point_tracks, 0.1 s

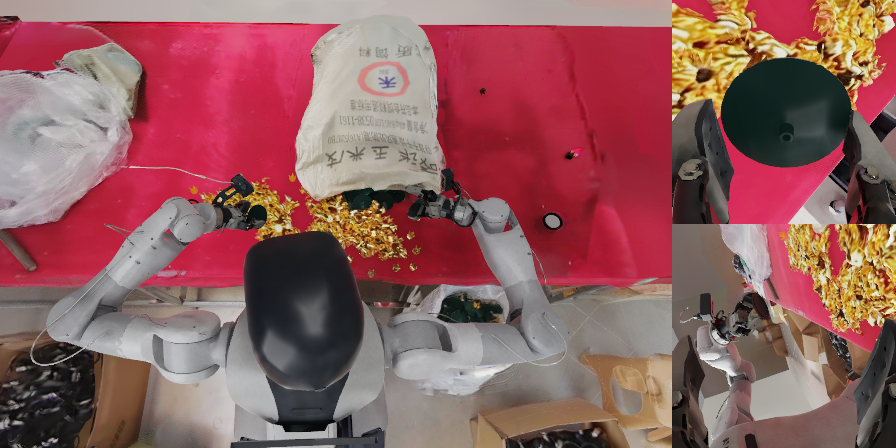R 220 -76 1063, -86 -26 43, 22 58 78, 95. L -247 -24 1060, 56 -5 83, 69 59 -43, 70. Camera 1168, 2 -38 -92
0: (446.5, 208.8, 1.012)
1: (406.4, 187.0, 1.019)
2: (408.4, 210.8, 1.108)
10: (223.2, 217.6, 0.961)
11: (264.4, 225.0, 1.041)
12: (247.2, 208.0, 1.080)

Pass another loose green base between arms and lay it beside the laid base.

0: (426.1, 213.7, 1.023)
1: (389.1, 189.3, 1.008)
2: (385.7, 214.6, 1.101)
10: (232.5, 214.4, 0.943)
11: (271.6, 218.1, 1.024)
12: (263.1, 207.4, 1.046)
